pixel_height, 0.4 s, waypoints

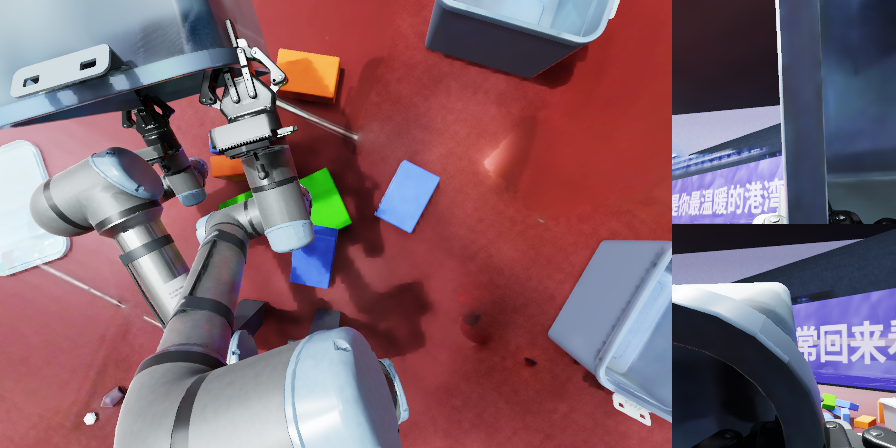R -178 430 252, -25 -21 94, 97 0 26, 15. L -533 719 304, -22 -51 84, 97 0 25, 17. Camera 1190, -6 100 -4, 100 6 0

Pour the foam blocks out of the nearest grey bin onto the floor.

R206030761490498498485 L123098463491498497483
